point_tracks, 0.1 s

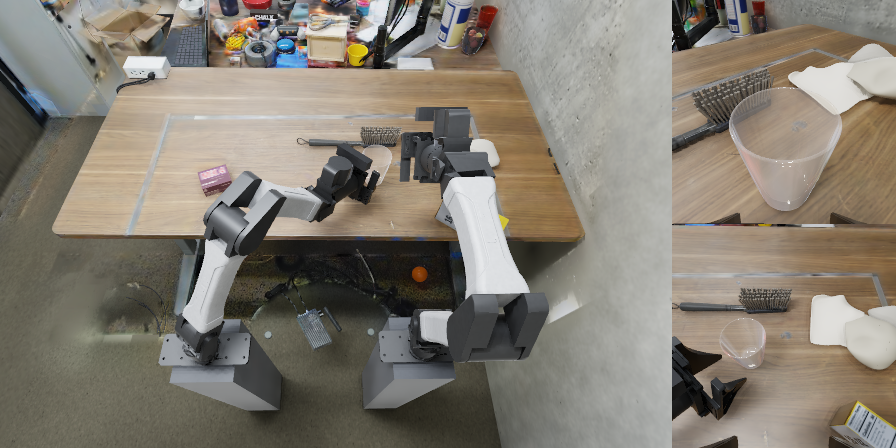R 195 -114 811, -2 -29 96, 100 -1 2, 74. L 79 -121 1035, 59 -44 68, 77 55 -32, 73. Camera 861, 1 -52 -85
0: (437.1, 183.4, 0.696)
1: (401.2, 173.8, 0.810)
2: (442.3, 173.5, 0.812)
10: (339.0, 198.7, 0.954)
11: (376.2, 190.8, 1.020)
12: (350.5, 174.4, 1.050)

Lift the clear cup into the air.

10: (344.2, 195.4, 0.970)
11: (380.7, 187.2, 1.035)
12: (355.3, 171.2, 1.065)
